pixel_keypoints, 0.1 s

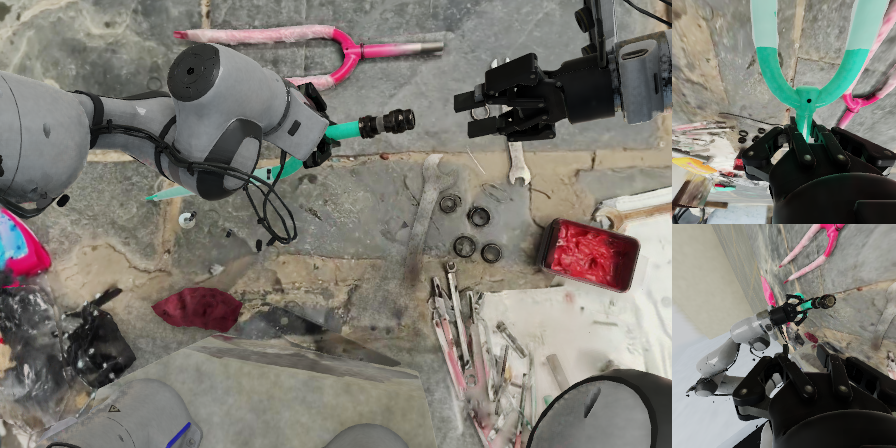R 169 -139 649, -87 12 49, 49 40 77, 56. L -9 -151 862, 43 4 90, -9 -99 9, 26. Camera 993, -9 -7 -99

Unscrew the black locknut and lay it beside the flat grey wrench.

R706283530600292532619342528 L430334435478348435479366438
